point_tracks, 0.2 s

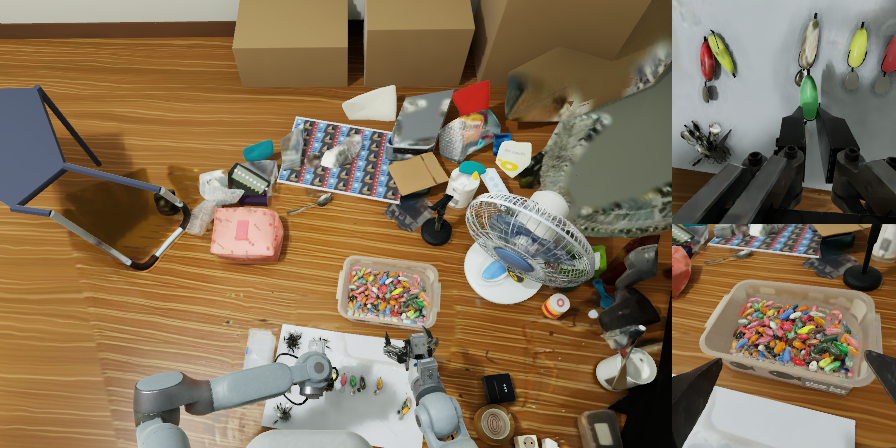R 189 290 1338, -13 -47 88, 99 -13 8, 101. L -50 491 1441, 2 45 89, 100 3 -3, 10. Camera 1560, -2 -46 -89
0: (416.2, 359.5, 1.233)
1: (382.7, 332.0, 1.334)
2: (425.5, 325.4, 1.343)
10: (317.2, 381.9, 1.334)
11: (324.3, 388.6, 1.441)
12: (314.3, 388.2, 1.442)

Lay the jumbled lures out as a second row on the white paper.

10: (337.1, 393.0, 1.322)
11: (342.2, 399.4, 1.428)
12: (333.4, 398.8, 1.429)
